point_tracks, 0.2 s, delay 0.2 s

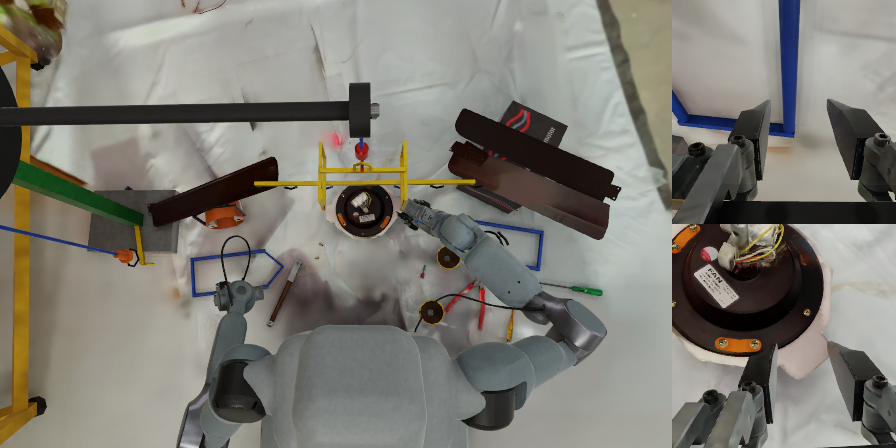R 210 -51 1467, -38 -25 89, 49 -87 -4, 35. L -397 240 1548, -42 11 90, 13 99 -6, 37. Camera 1591, -6 -19 -98
0: (422.2, 217.0, 1.360)
1: (397.4, 215.5, 1.468)
2: (405.9, 200.4, 1.466)
10: (225.8, 296.2, 1.440)
11: (219.3, 303.5, 1.547)
12: (217.5, 286.6, 1.550)

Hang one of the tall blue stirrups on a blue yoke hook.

0: (442.5, 229.5, 1.348)
1: (423.4, 234.1, 1.465)
2: (427.8, 217.5, 1.463)
10: (225.9, 296.3, 1.441)
11: (219.4, 303.5, 1.547)
12: (217.6, 286.8, 1.550)
